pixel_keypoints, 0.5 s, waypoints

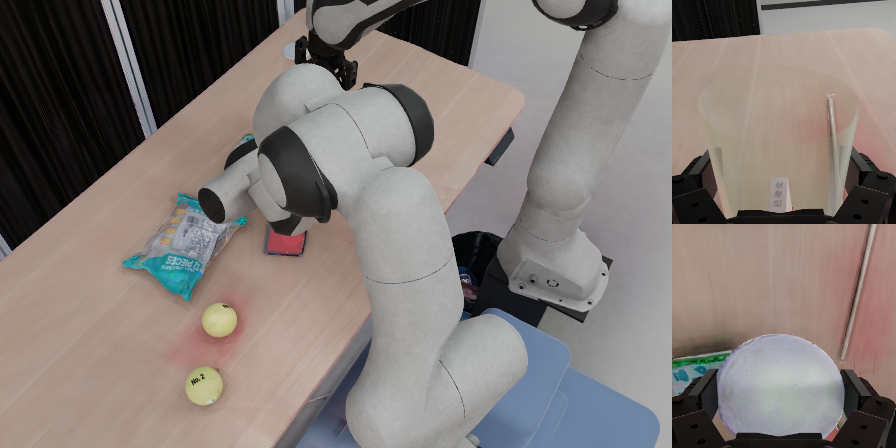R -26 -285 1380, -8 62 78, 82 48 -31, 72. L -52 -151 1404, 51 -37 78, 82 49 -30, 72. Camera 1135, 0 -60 -80

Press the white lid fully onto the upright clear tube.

R484262465471324464492342473 L445422501486406505467389497
